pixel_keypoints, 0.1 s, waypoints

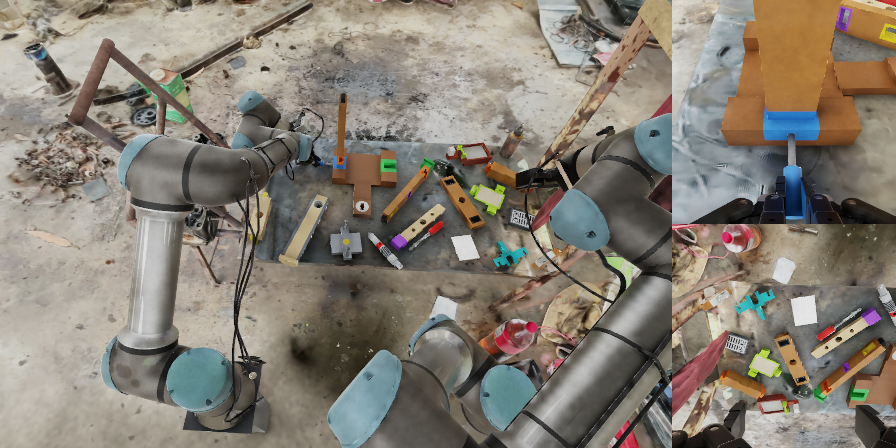R 421 -78 779, 1 7 100, -100 -2 1, 88. L -69 -215 1304, 59 46 66, -6 84 -53, 16. Camera 1015, 2 -54 -84

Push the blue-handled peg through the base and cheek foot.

L458376500481410503482404497
